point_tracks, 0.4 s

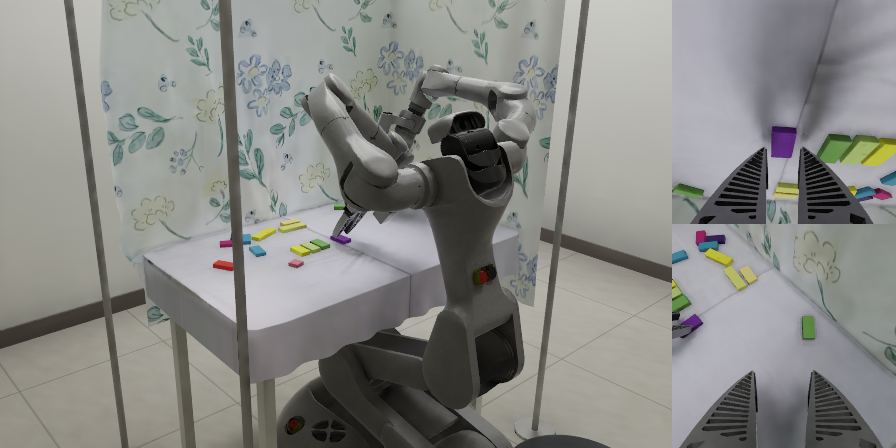R 151 -154 2269, -42 85 32, 1 -34 94, 70. L 18 22 2073, -44 63 64, -67 26 -70, 42. Camera 765, 0 -94 -34
0: (398.0, 145.3, 2.231)
1: (382.5, 181.3, 2.227)
2: (381.0, 173.6, 2.312)
10: (360.4, 205.7, 1.996)
11: (335.3, 234.0, 2.052)
12: (348.7, 228.6, 2.095)

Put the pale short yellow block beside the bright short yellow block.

0: (398.1, 145.2, 2.232)
1: (382.5, 181.3, 2.227)
2: (381.1, 173.6, 2.312)
10: (353.1, 197.1, 2.002)
11: (325.0, 227.1, 2.048)
12: (346.6, 219.1, 2.113)
